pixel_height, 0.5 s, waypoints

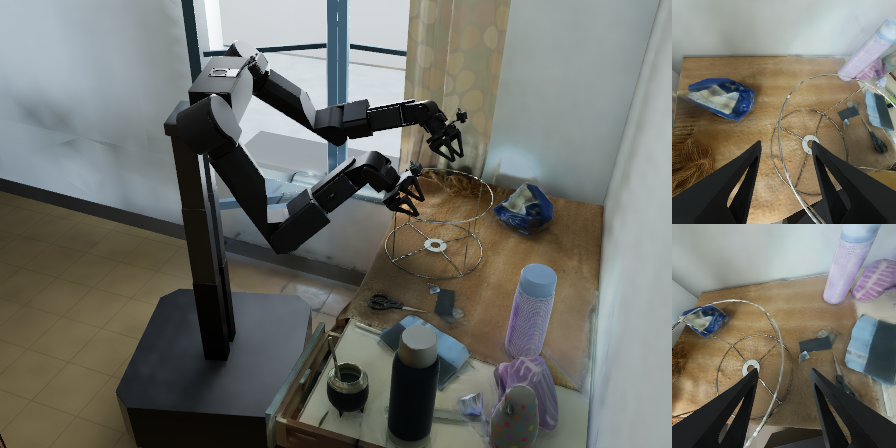R 223 949 1475, 75 65 -15, -33 18 -93, 59. L 372 950 1761, 54 65 -53, -57 -18 -80, 58. Base. Camera 1210, 0 56 83, 100 0 0

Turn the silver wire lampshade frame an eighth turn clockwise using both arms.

R416201274500499496501 L455151277498500495502 B500500501
